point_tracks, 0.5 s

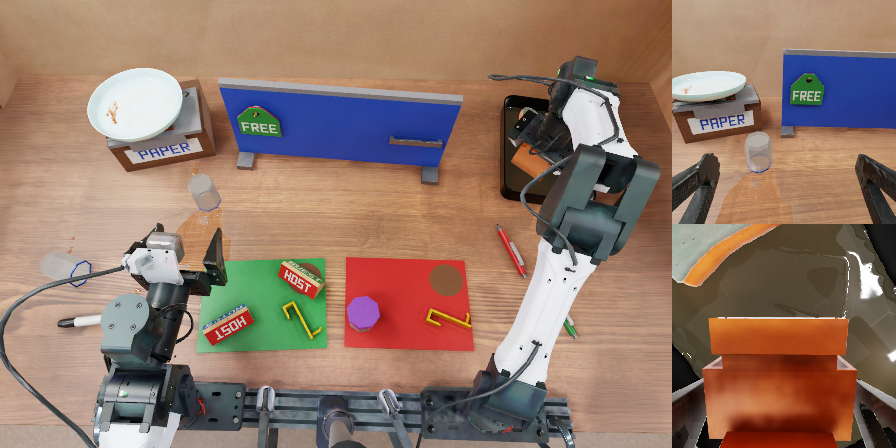R 430 -147 914, 17 26 95, 72 63 -30, 95. L -235 17 683, 9 -85 52, 100 7 -7, 95. Camera 799, 1 -45 -89
0: (556.0, 128.2, 0.800)
1: (515.5, 139.6, 0.931)
2: (561.9, 170.8, 0.896)
10: (165.8, 306.6, 0.622)
11: (223.5, 237.5, 0.680)
12: (153.4, 232.4, 0.687)

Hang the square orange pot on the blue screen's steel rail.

0: (556.0, 128.2, 0.800)
1: (527.3, 147.5, 0.922)
2: (549.4, 162.4, 0.905)
10: (165.8, 306.6, 0.622)
11: (223.5, 237.4, 0.680)
12: (153.4, 232.4, 0.687)
